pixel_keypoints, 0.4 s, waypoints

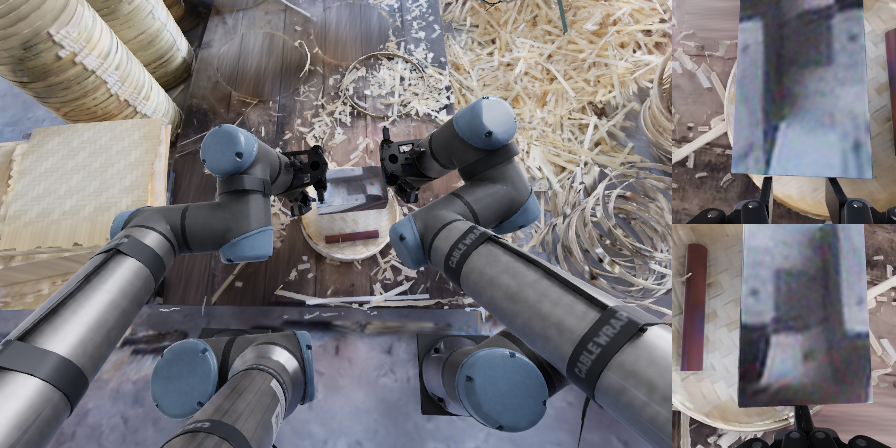R 129 -93 725, -27 16 95, -12 -98 13, 0. L -61 -77 727, 30 9 95, 12 99 -12, 40. Camera 769, -4 -34 -94

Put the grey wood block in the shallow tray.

R581423494555456494552438495 L449444495474480495472439496
